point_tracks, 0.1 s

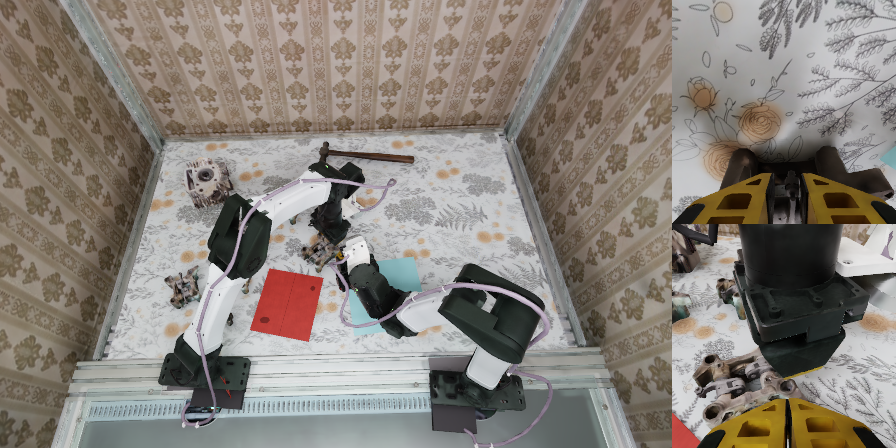R 20 74 947, -39 -54 74, 91 -35 22, 0. L -13 37 1033, 2 55 84, 69 60 -41, 13. Camera 946, -3 -52 -85
0: (366.0, 286.7, 0.858)
1: (340.3, 255.9, 0.945)
2: (347.6, 252.8, 0.949)
10: (329.9, 212.0, 0.933)
11: (335.5, 241.5, 1.027)
12: (327.1, 233.9, 1.040)

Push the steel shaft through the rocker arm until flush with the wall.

0: (373.4, 292.2, 0.834)
1: (348.3, 265.5, 0.932)
2: (355.8, 262.3, 0.936)
10: (322.1, 204.8, 0.891)
11: (330.0, 233.5, 0.989)
12: (321.0, 226.0, 1.001)
